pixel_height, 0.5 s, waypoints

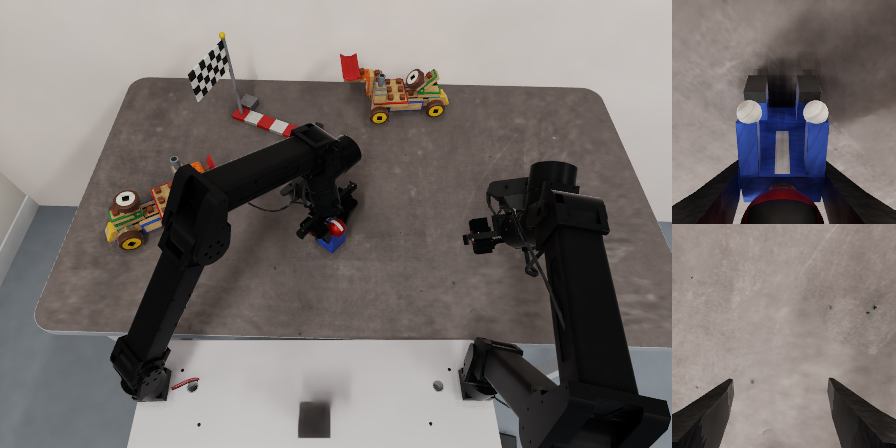R 300 662 376, -5 91 42, 99 -1 15, 56. L 4 777 448, 17 97 -17, 67 1 74, 44. Camera 836, 1 86 52, 100 -1 0

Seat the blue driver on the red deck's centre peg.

R494236174500500500501 L336226091499500497456
